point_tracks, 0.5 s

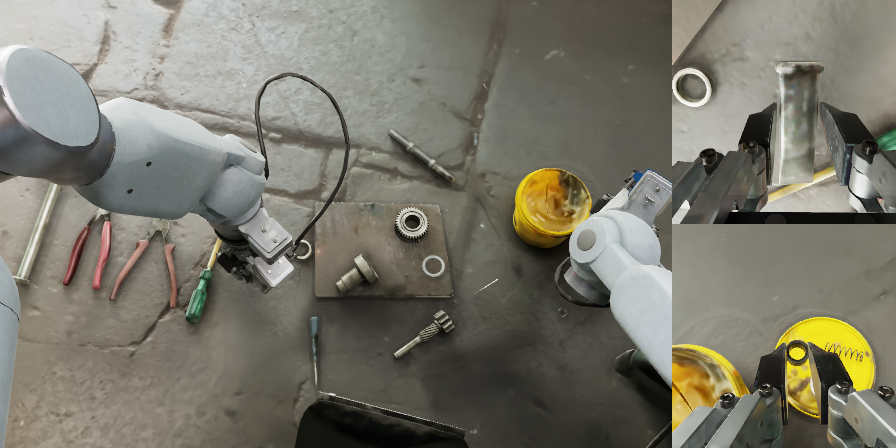R 434 -18 1167, 39 -16 91, 78 59 -22, 15. L -119 74 1187, 4 43 90, -71 65 -28, 28. Camera 1187, 0 -37 -93
0: (622.6, 225.4, 1.058)
1: (616.8, 205.3, 1.171)
2: (637.0, 219.0, 1.163)
10: (245.8, 240.5, 1.079)
11: (245.7, 283.7, 1.180)
12: (268.9, 262.5, 1.193)

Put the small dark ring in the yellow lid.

0: (624.9, 235.4, 1.100)
1: (619.3, 215.9, 1.213)
2: (631.1, 222.5, 1.209)
10: (247.6, 242.2, 1.088)
11: (247.6, 276.5, 1.195)
12: (259.9, 271.9, 1.198)
